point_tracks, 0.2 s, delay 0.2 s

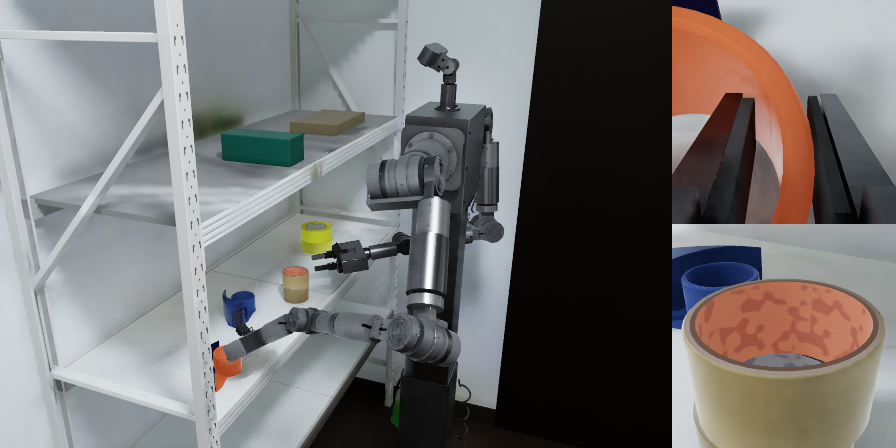R -62 126 1926, -98 17 -8, -14 -34 93, 80. L -268 336 1576, -59 39 71, 67 -25 70, 12. Camera 900, 0 -94 -34
0: (353.1, 256.2, 1.936)
1: (318.7, 269.0, 1.880)
2: (315.4, 256.7, 1.973)
10: (258.0, 338.9, 1.491)
11: (240.4, 347.7, 1.587)
12: (230.8, 352.6, 1.565)

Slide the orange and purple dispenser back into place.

0: (353.0, 256.1, 1.937)
1: (318.7, 269.0, 1.880)
2: (315.3, 256.6, 1.973)
10: (257.9, 339.7, 1.491)
11: (238.5, 349.4, 1.583)
12: (232.6, 352.5, 1.569)
